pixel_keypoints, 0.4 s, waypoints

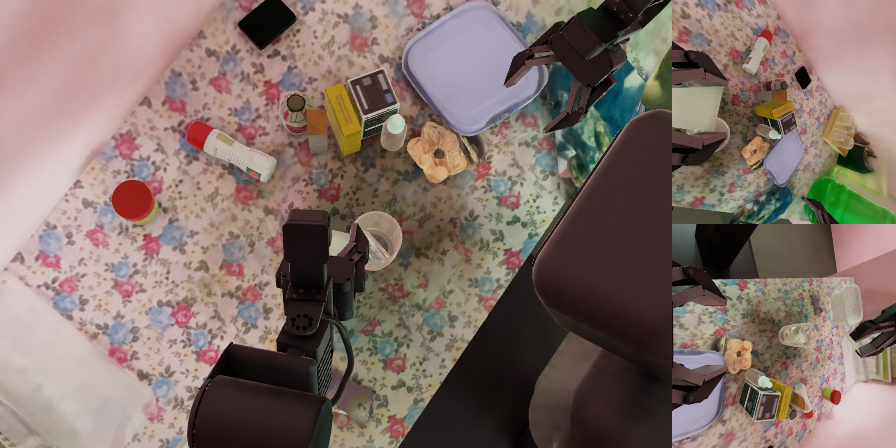R 249 -153 1064, -54 56 62, -62 -77 15, 69. L -8 14 1002, 11 -57 81, 99 4 -11, 53. Camera 1199, 0 -20 -98

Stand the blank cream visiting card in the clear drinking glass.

R764223500718362500671280500 L474617533543522500493490506
